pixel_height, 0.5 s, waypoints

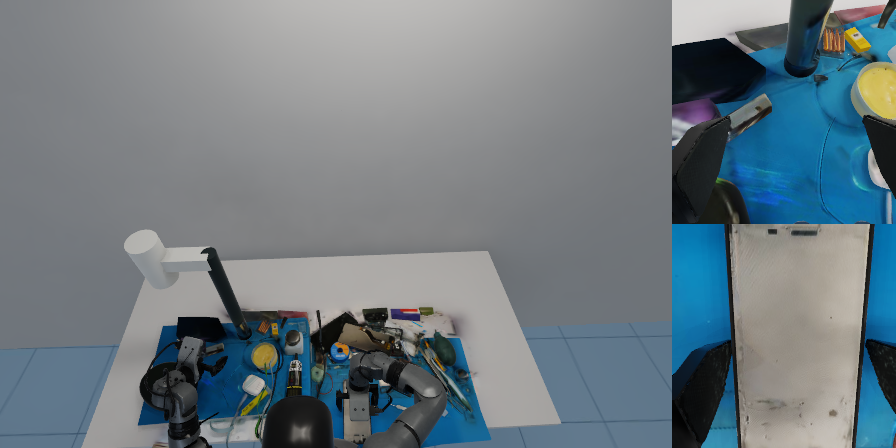R 60 1065 262, -1 93 -35, -100 -1 0, 81. L -340 951 370, 28 62 74, 95 -7 -30, 82. Camera 1082, 0 74 67, 100 0 0

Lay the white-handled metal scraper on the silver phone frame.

R364405049501526499495 L211354131
